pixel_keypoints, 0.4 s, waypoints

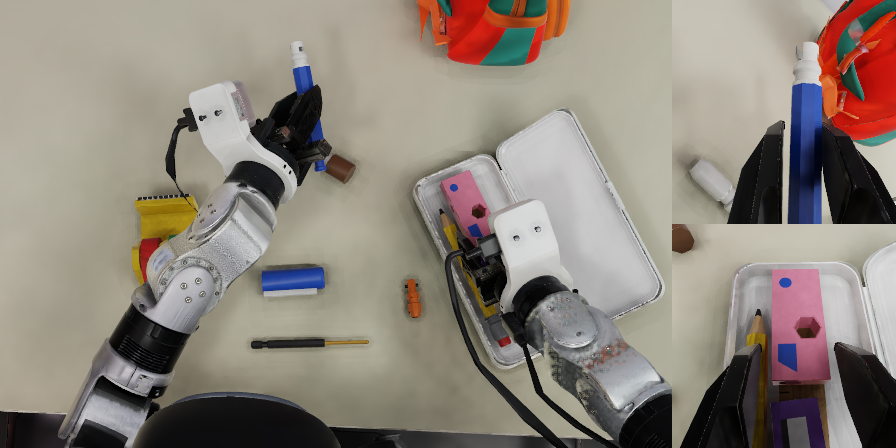R 140 9 919, -33 -58 74, 92 -38 12, 38. L -29 -118 892, 35 -76 55, 74 -13 -65, 16. Camera 913, 0 -28 -96

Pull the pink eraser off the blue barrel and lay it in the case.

R720642456618547458666504460 L418452500477307506461314494
